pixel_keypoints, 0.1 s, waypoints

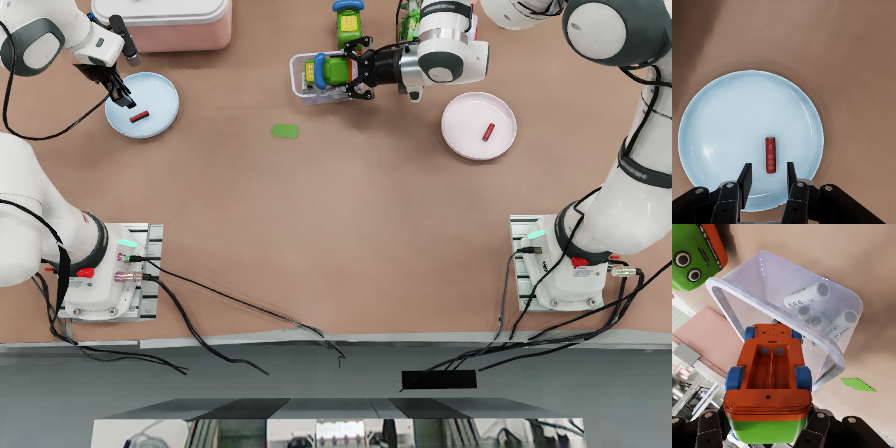R -3 -368 1080, -90 -8 42, 6 95 29, 61. L -501 -303 1075, 7 31 95, 46 83 -30, 37. Camera 1030, -1 -28 -96

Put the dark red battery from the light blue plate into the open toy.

R546265493499257498500284487 L270271506299329508291304504
